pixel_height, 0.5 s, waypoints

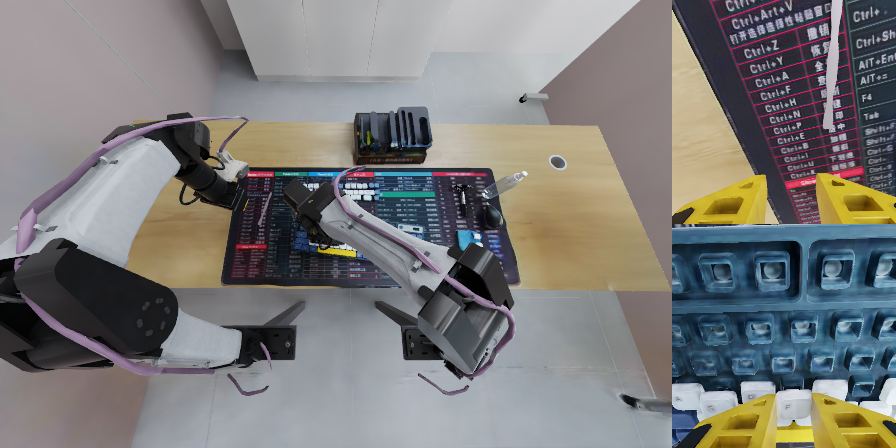R -19 551 115, 1 100 -2, 99 -1 -12, 17. L -275 487 196, 0 100 -1, 97 0 -25, 26. Camera 587, 1 96 27, 100 -1 0

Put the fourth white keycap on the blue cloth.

R331235065500500500491 L235204100500500500501
